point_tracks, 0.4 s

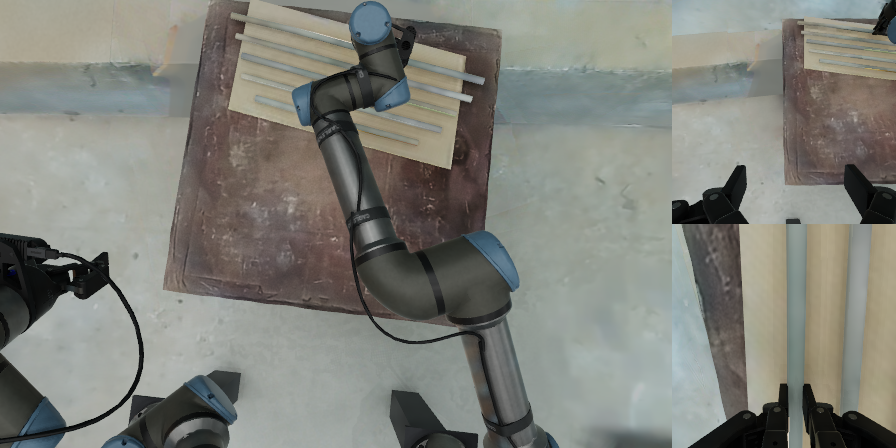R 84 -412 1257, 9 -14 99, -27 95 16, 15. L -398 46 813, 9 -35 93, 99 12 -5, 88. Camera 1231, -1 -12 -99
0: (370.0, 40.7, 1.139)
1: (373.2, 43.4, 1.254)
2: (369.0, 58.3, 1.260)
10: (28.2, 290.3, 0.701)
11: (111.6, 258.3, 0.810)
12: (44.2, 249.4, 0.816)

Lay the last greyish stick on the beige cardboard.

0: (370.4, 40.8, 1.140)
1: (374.3, 40.3, 1.254)
2: (368.5, 61.4, 1.262)
